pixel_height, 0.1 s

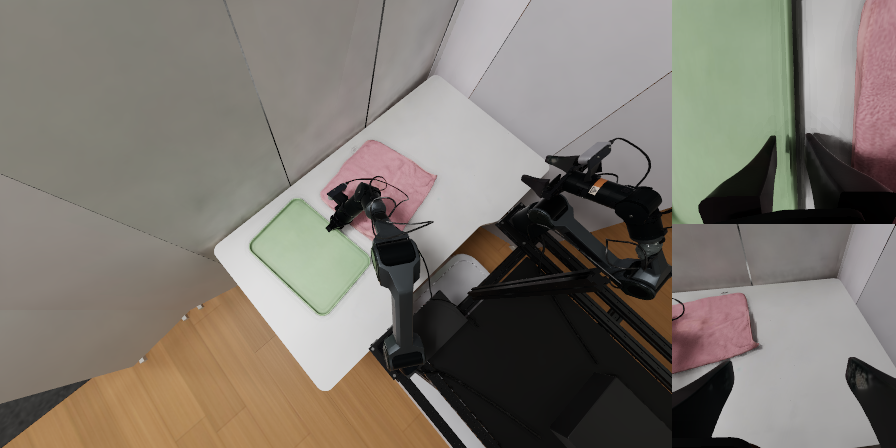R 577 710 381, -52 52 68, 80 2 59, 100. L -5 953 291, -45 88 -15, 61 42 67, 26. Camera 977, 0 96 29, 100 0 0

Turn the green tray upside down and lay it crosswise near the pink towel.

L334226016500499500489
